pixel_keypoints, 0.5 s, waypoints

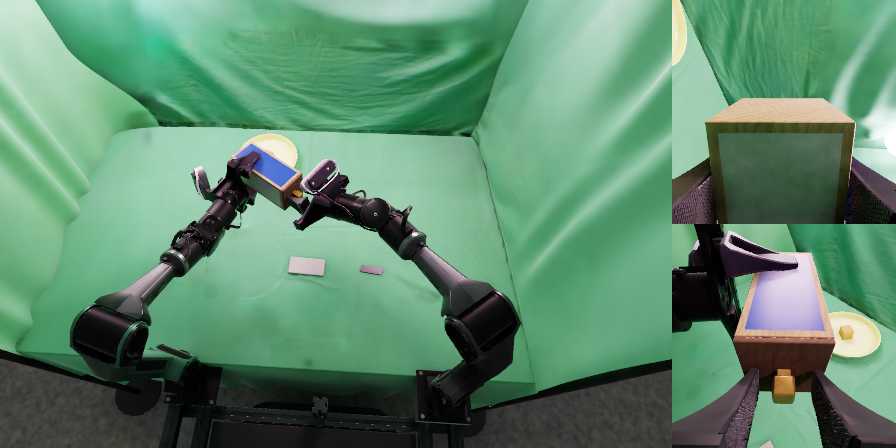R -80 -64 889, -74 -23 63, 60 -65 46, 41. L -186 -130 931, 48 -71 52, 8 -55 -83, 72. Camera 1019, 1 -48 -88

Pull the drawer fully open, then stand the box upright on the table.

R502474506455469507471446504 L388469501420406520421428484
